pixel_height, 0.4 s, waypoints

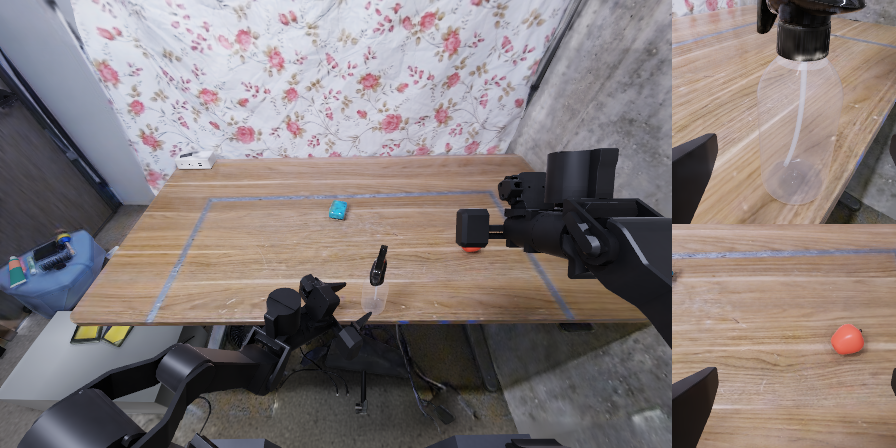R 285 367 346, 0 65 76, 100 0 -1, 86. L 29 546 289, 79 25 56, 58 -1 -81, 86. Camera 644, -1 72 69, 100 2 0

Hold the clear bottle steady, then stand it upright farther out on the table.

R492224277 L355301091500500500500
